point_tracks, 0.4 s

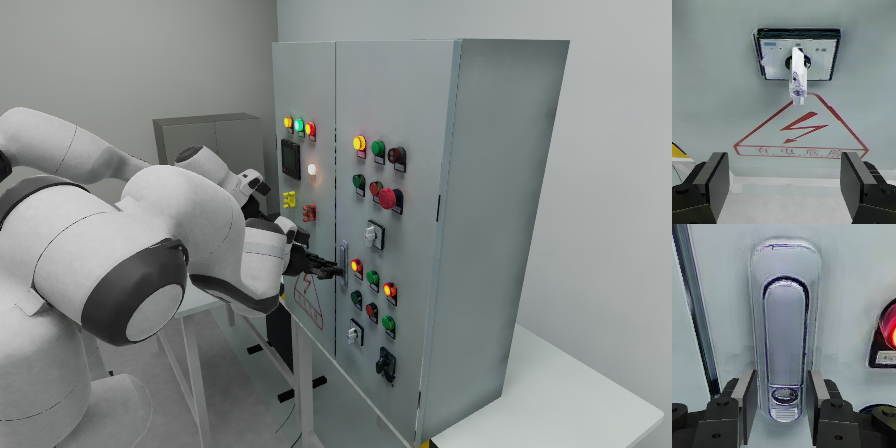R -7 108 1046, 77 22 60, 53 32 -79, 26. L -173 32 1183, 51 59 63, 55 34 -76, 56. Camera 835, 0 -92 -38
0: (292.8, 260.0, 0.974)
1: (328.5, 264.4, 1.064)
2: (338.3, 272.0, 1.028)
10: (245.9, 208.9, 1.107)
11: (279.8, 240.5, 1.154)
12: (267.7, 230.8, 1.212)

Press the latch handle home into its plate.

0: (278.9, 264.4, 0.955)
1: (314.7, 267.1, 1.052)
2: (328.1, 278.1, 1.001)
10: (246.0, 209.0, 1.107)
11: (279.8, 240.5, 1.154)
12: (267.7, 230.8, 1.212)
